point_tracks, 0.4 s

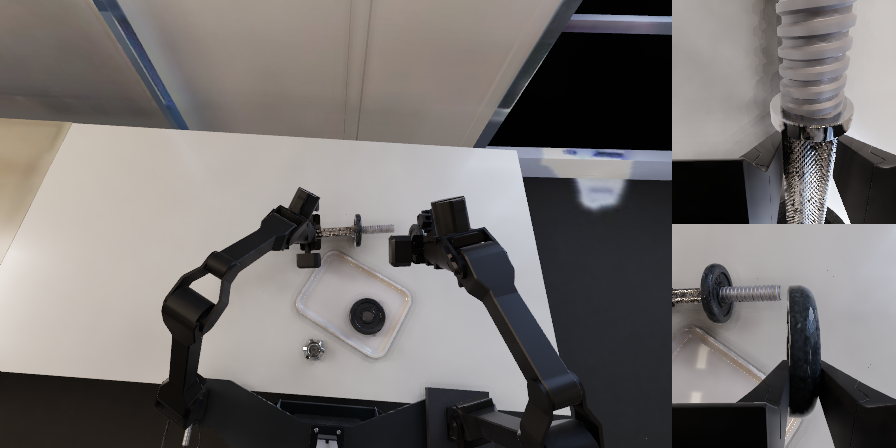R 192 50 764, -11 -4 99, 99 -2 11, 13. L -50 28 971, 33 8 94, -4 -99 9, 20. Camera 914, 1 -43 -90
0: (445.1, 253.4, 0.645)
1: (415.1, 246.6, 0.762)
2: (429.2, 246.2, 0.765)
10: (300.3, 231.7, 0.859)
11: (318.2, 226.9, 0.973)
12: (318.6, 241.1, 0.970)

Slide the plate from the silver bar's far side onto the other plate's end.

0: (445.1, 253.5, 0.645)
1: (417.8, 246.6, 0.763)
2: (426.5, 246.3, 0.765)
10: (300.3, 231.8, 0.859)
11: (318.3, 230.6, 0.972)
12: (318.5, 237.6, 0.971)
